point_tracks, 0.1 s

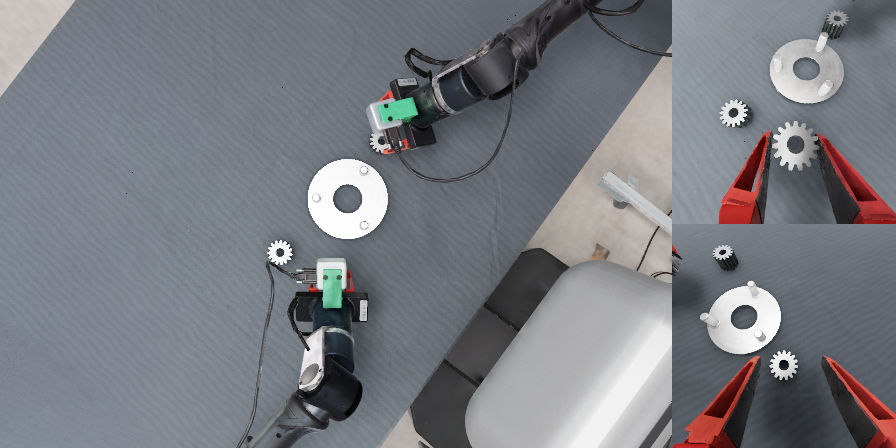R 77 -152 974, -62 23 75, -30 -95 5, 64. L -7 86 968, 0 -57 82, 100 0 0, 42. Camera 1037, 0 -5 -100
0: (438.8, 101.3, 0.884)
1: (391.7, 154.5, 0.972)
2: (375.8, 105.6, 0.976)
10: (331.4, 330.6, 0.869)
11: (351.1, 277.2, 0.968)
12: (312.4, 277.3, 0.968)

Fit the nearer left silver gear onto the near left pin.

0: (438.8, 101.3, 0.884)
1: (391.8, 154.5, 0.972)
2: (375.8, 105.5, 0.976)
10: (356.1, 293.6, 0.867)
11: (362.2, 242.3, 0.963)
12: (349.7, 241.9, 0.963)
